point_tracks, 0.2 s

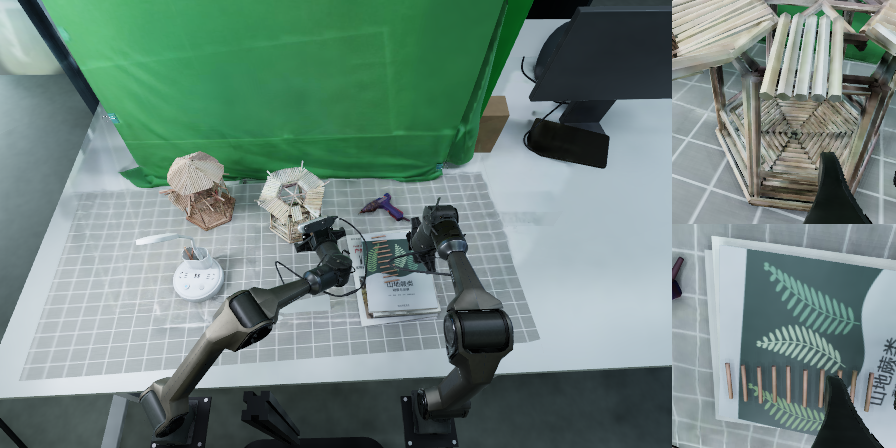R 210 77 1005, -4 41 91, 20 90 -40, 30. L -67 7 1106, -34 -49 80, 93 -32 20, 35. Camera 1025, 2 -54 -84
0: (427.7, 236.0, 0.896)
1: (413.4, 244.8, 1.015)
2: (418.9, 262.5, 0.995)
10: (326.3, 249.0, 1.010)
11: (321.8, 223.5, 1.111)
12: (304.0, 229.6, 1.100)

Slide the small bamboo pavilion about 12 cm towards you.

0: (427.7, 236.0, 0.896)
1: (413.4, 244.8, 1.015)
2: (418.9, 262.4, 0.996)
10: (324.8, 244.1, 1.034)
11: (319.1, 220.3, 1.136)
12: (303.3, 225.7, 1.125)
